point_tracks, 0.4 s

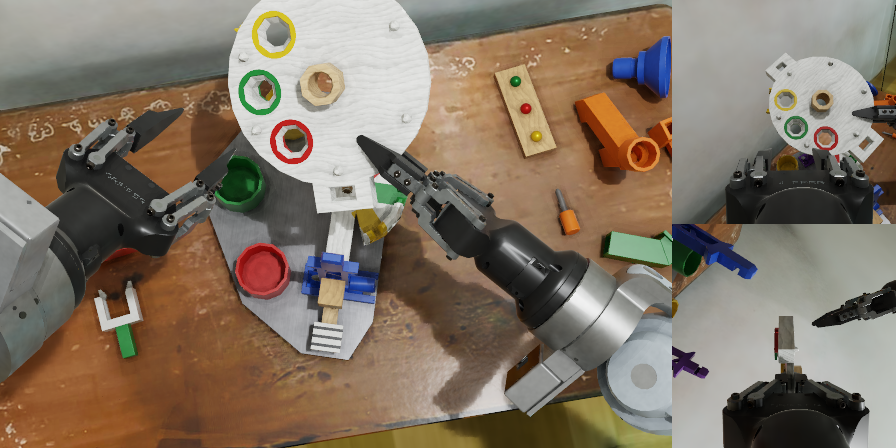R 27 -64 643, -78 -63 5, -26 25 -93, 8. L -103 -67 619, 42 -51 75, 80 60 -4, 50. Camera 864, -2 -23 -97
0: (487.8, 238.1, 0.638)
1: (373.1, 141.2, 0.656)
2: (365.3, 146.8, 0.630)
10: (100.9, 214.3, 0.528)
11: (237.4, 163.8, 0.617)
12: (165.3, 109.0, 0.620)

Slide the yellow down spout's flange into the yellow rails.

0: (484.8, 239.7, 0.634)
1: (365.2, 147.5, 0.651)
2: (359.5, 151.4, 0.632)
10: (44.5, 236.9, 0.554)
11: (185.3, 180.7, 0.639)
12: (114.0, 128.7, 0.643)
